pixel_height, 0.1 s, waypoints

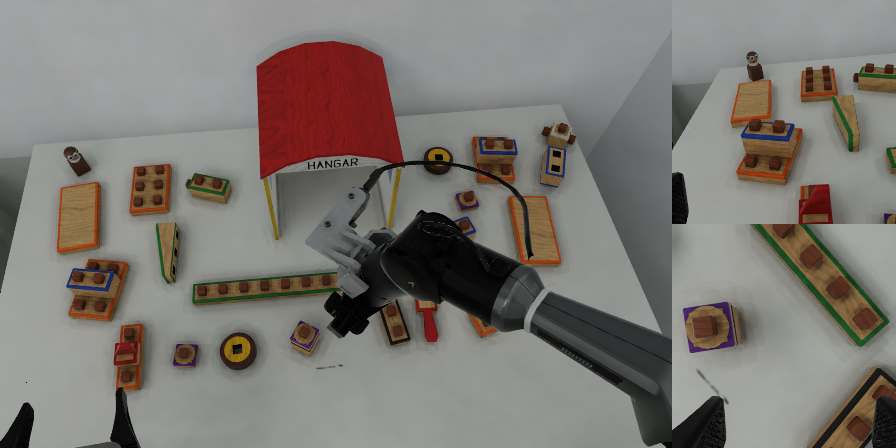R 24 632 267, -26 94 21, 59 -2 81, 62. L -284 598 116, -21 24 95, 98 9 19, 94. Camera 772, 0 86 51, 100 0 0

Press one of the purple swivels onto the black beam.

R335305134494492493499
